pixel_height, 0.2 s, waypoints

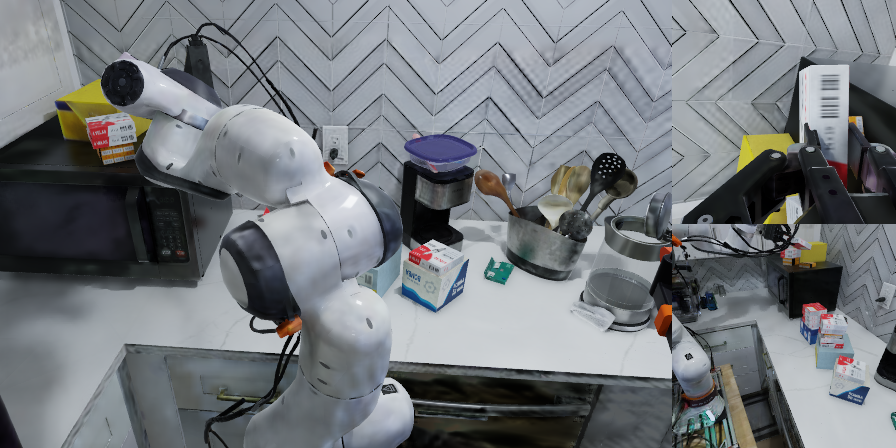R -325 349 1082, -1 39 92, 14 91 -38, 24. Camera 835, 0 51 86, 100 -1 0

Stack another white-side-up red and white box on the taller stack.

R142091509494482500476
